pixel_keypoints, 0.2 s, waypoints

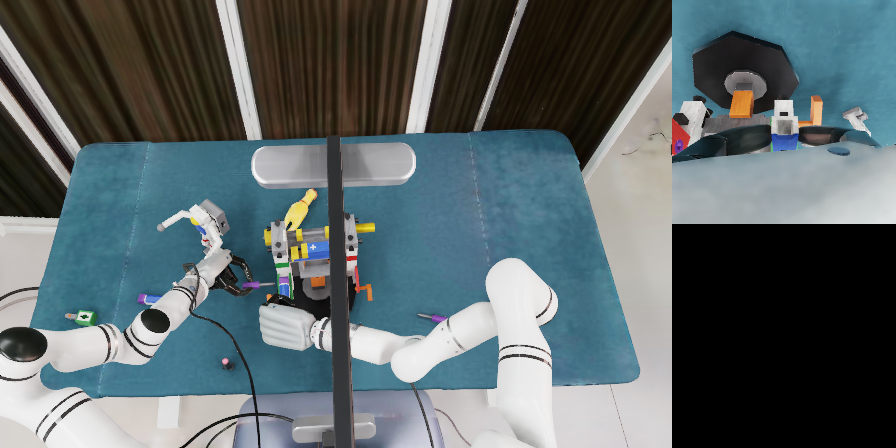R -102 179 1110, -5 -3 100, -100 8 -5, 19, tips -8 100 116, -26 116 147, -24 69 86, -40 74 74, -55 78 62. L -182 133 1166, 73 44 53, -9 -71 70, 14, tips -13 98 115, 3 114 148, 10 72 83, 28 75 80, 45 79 71. Camera 1238, -1 -49 -87

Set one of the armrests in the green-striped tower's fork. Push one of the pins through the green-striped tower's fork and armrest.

R448649503456630502446632503t500500500i500499500 L368559500416587496416598504t500500500i500500500
